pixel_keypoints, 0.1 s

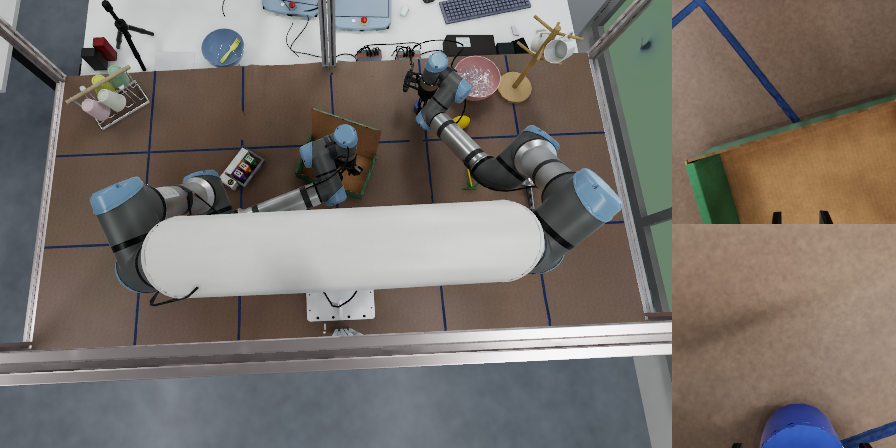R 369 -512 1770, 1 23 97, 30 -93 22, 80. L 43 -213 1617, 4 23 97, -81 -57 17, 30. Camera 1628, -1 -23 -97

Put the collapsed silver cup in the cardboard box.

R590302501582334503586316498 L478404497478412499487430496
